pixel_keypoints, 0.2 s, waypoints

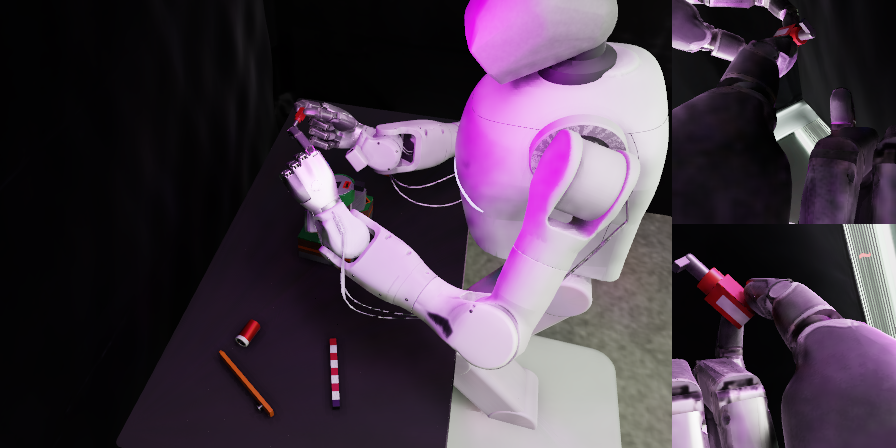R -71 -242 1126, -64 -1 -77, 74 23 -63, 12, tips -45 -84 197, -43 -102 196, -28 -77 98, -6 -78 91, 12 -85 82. L -75 -164 1081, -37 -61 70, -57 -44 -69, 37, tips -50 73 197, -48 120 197, -26 79 99, -6 81 93, 13 87 83. Camera 994, 0 -69 -72

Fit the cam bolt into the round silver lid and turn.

R503344500464329497470332503t500500500 L475419500449366510472390507t500500500i500500500
